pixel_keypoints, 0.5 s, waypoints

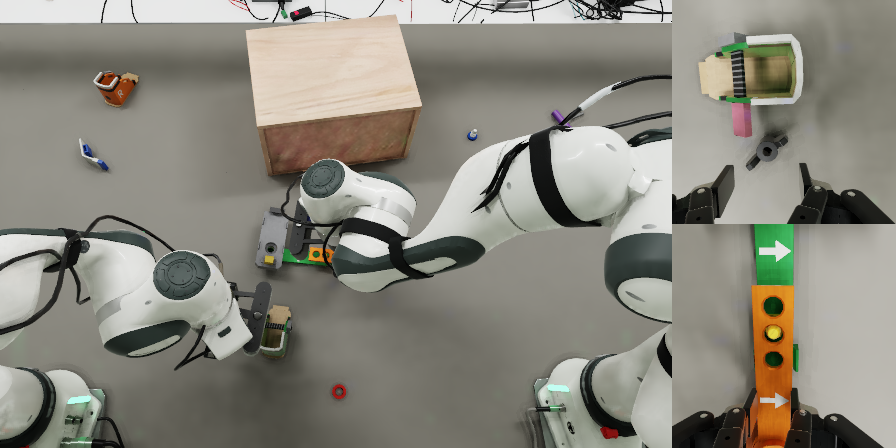R 36 72 1044, 16 40 90, 12 -91 39, 30. L -210 207 951, -2 40 92, -15 90 -40, 58. Camera 1028, 2 -40 -92

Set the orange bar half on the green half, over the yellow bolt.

R508521518515559522516546511 L382635501389688500399624502
